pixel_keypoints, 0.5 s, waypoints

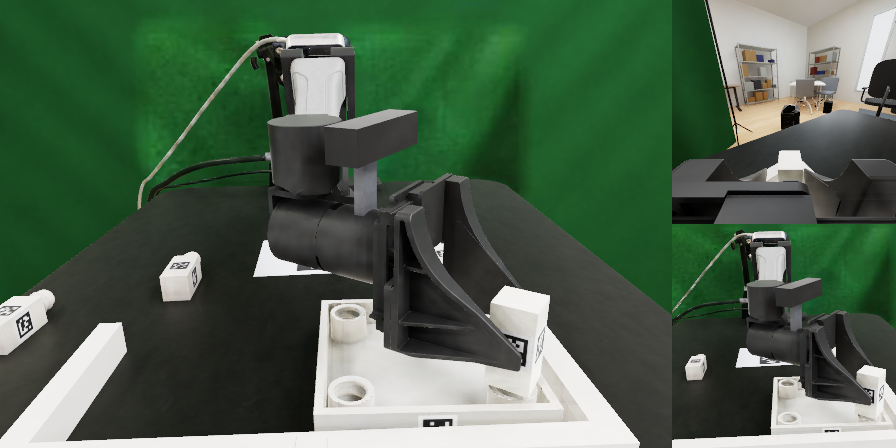R 122 77 345, 84 17 -52, -55 30 -78, 55. Camera 251, -3 -95 -31

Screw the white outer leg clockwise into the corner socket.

R527601501683647453669682547
